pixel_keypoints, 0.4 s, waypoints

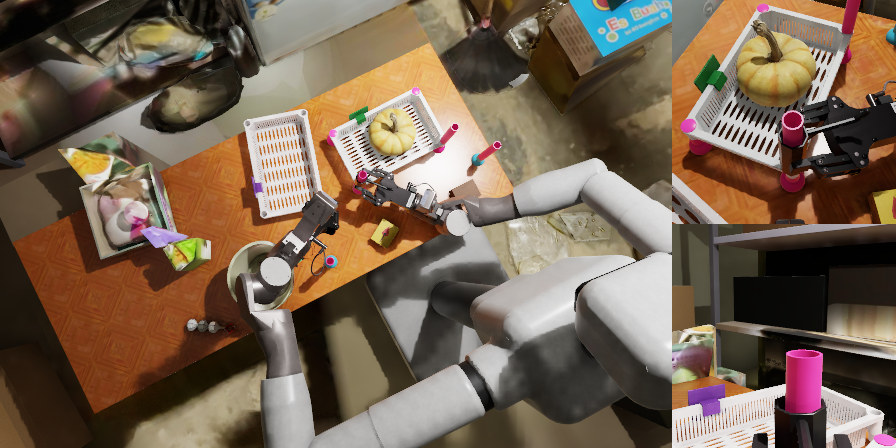R 67 -110 1148, -91 -40 -12, 39 -92 8, 39. L -5 -45 1030, 49 -56 67, 78 62 -5, 0. Camera 1258, 0 -9 -100

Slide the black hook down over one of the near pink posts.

R577469500530453500538426500 L459529502495496508478475509
